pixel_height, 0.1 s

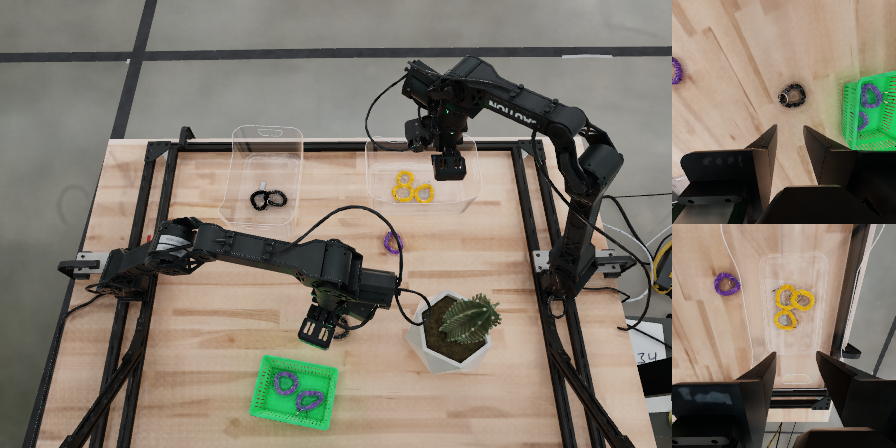R 210 869 546, 2 100 -1, 0 1 100, 44. L -29 913 231, -3 100 0, -36 -1 -93, 29. Camera 1024, -2 91 41, 100 2 0

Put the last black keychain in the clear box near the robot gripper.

R441158154500500500501 L331310101500498500494
